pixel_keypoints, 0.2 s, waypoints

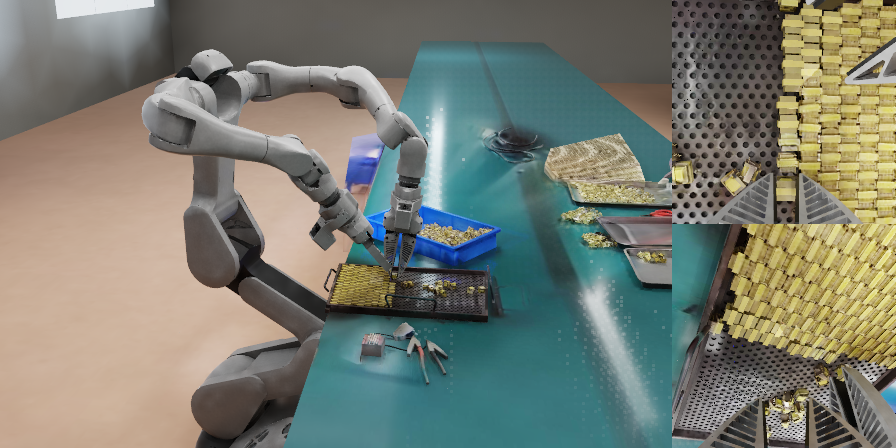R 121 96 1771, 56 64 52, -29 -44 85, 29. L 159 126 1881, -12 95 29, -98 -16 10, 15. Camera 815, 0 -94 -34

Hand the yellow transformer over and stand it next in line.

R520515501549568499541552503 L565507501554568500564571501
